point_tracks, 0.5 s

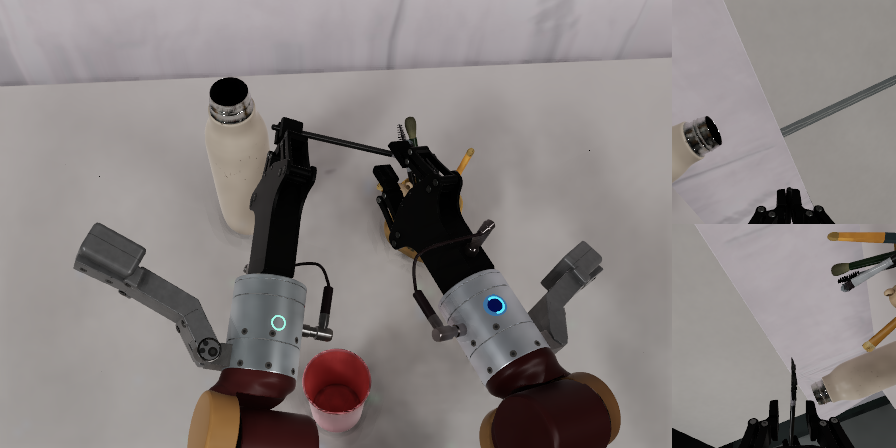R 51 -55 689, -43 -77 48, -39 63 67, 24. L -40 -82 662, 9 -93 37, 40 -30 -86, 4. Camera 782, 0 -53 -85
0: (461.1, 269.1, 0.631)
1: (404.1, 144.5, 0.675)
2: (382.5, 178.3, 0.704)
10: (272.3, 260.1, 0.618)
11: (294.5, 121.7, 0.652)
12: (284.5, 133.3, 0.673)

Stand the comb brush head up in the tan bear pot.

0: (450.8, 254.5, 0.638)
1: (388.2, 141.9, 0.689)
2: (378.6, 157.6, 0.702)
10: (273.6, 259.5, 0.618)
11: (295.5, 122.1, 0.653)
12: (287.0, 131.6, 0.670)
